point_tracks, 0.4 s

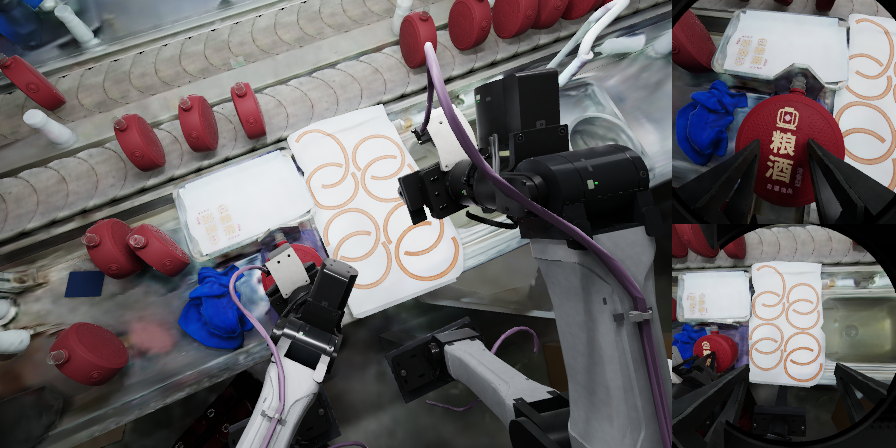R 145 -66 480, -20 -15 97, 91 -40 13, 90. L -90 105 622, -38 -29 88, 83 -53 18, 49. Camera 764, 0 -29 -96
0: (481.2, 182.8, 0.364)
1: (398.9, 195.0, 0.473)
2: (460.7, 168.1, 0.487)
10: (308.8, 308.1, 0.516)
11: (305.5, 267.1, 0.628)
12: (276.1, 286.4, 0.616)

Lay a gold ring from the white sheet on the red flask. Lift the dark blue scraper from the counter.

10: (308.2, 309.6, 0.497)
11: (305.4, 266.0, 0.609)
12: (274.6, 286.3, 0.597)
